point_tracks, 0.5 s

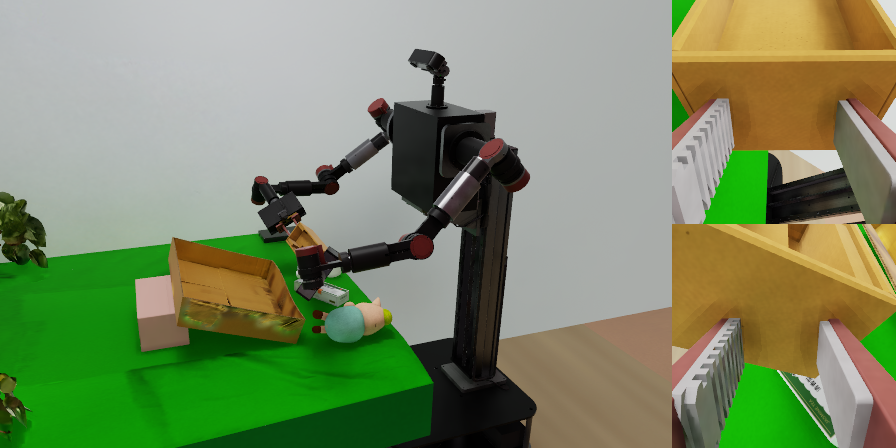R -131 36 2008, 47 64 -61, -85 52 -11, 28. L -38 125 1742, 6 -6 100, 59 -80 -8, 39. Camera 905, 0 -94 -34
0: (281.2, 212.1, 2.081)
1: (302.5, 231.0, 2.011)
2: (290.1, 238.7, 2.006)
10: (319.0, 273.5, 1.622)
11: (328.7, 259.3, 1.739)
12: (316.5, 275.8, 1.744)

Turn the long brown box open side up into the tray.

0: (285.3, 203.4, 2.059)
1: (303.0, 231.2, 2.010)
2: (289.0, 234.9, 1.999)
10: (316.8, 259.3, 1.624)
11: (330.2, 259.2, 1.742)
12: (313.8, 271.8, 1.739)
